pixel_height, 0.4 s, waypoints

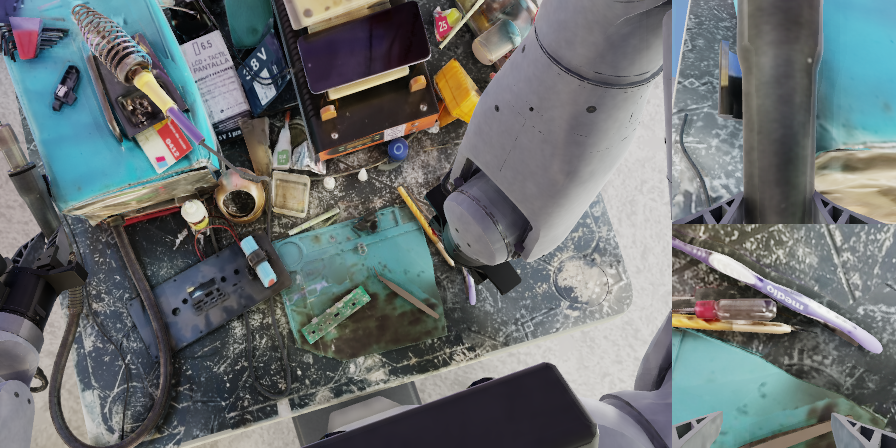R 152 792 152, 0 100 0, 60 0 -80, 39. L -359 799 173, -3 56 83, 95 -24 19, 24. Camera 908, 0 97 23, 100 0 0

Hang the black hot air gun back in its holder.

R457253116500501500501 L059237091501499500476
